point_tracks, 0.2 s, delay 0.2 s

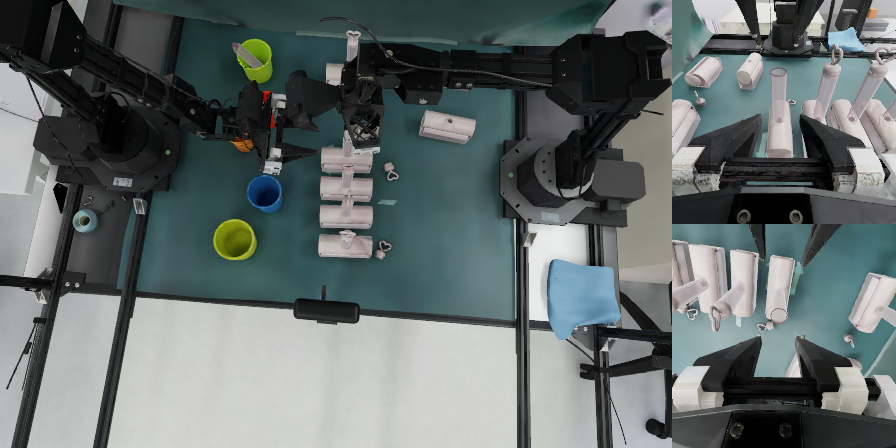R 42 -179 754, -1 16 99, -12 -98 16, 37. L -45 -167 813, 97 10 22, -6 98 -21, 42. Camera 901, 1 -20 -98
0: (363.7, 96.3, 0.636)
1: (360.5, 141.6, 0.750)
2: (356.7, 112.5, 0.759)
10: (252.5, 131.0, 0.787)
11: (312.6, 154.8, 0.807)
12: (314.7, 125.8, 0.820)

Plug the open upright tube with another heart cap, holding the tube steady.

0: (372.9, 102.7, 0.626)
1: (371.3, 144.9, 0.742)
2: (360.0, 115.9, 0.748)
10: (286.0, 135.7, 0.800)
11: (344.8, 158.4, 0.816)
12: (346.4, 129.4, 0.829)
